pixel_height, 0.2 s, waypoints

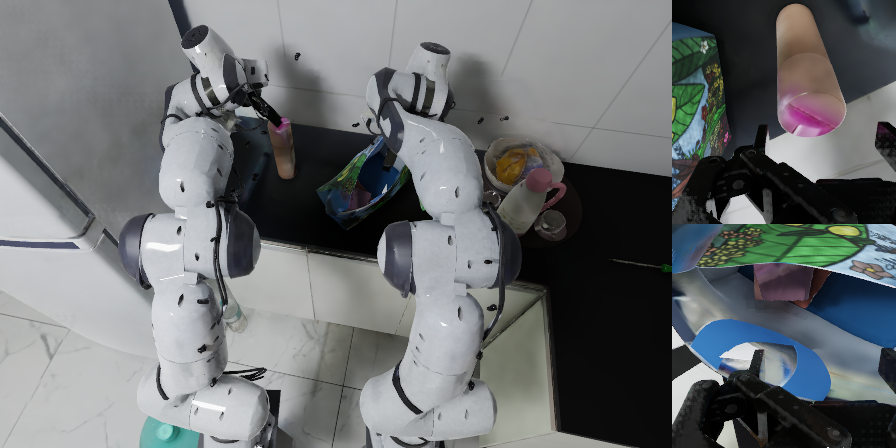R 145 873 757, -19 98 -7, 34 13 93, 88. L -196 814 872, 29 91 28, -69 0 72, 82. Camera 1087, -1 85 53, 100 1 0

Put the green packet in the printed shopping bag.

R402156232508486492500 L270117273500500500501
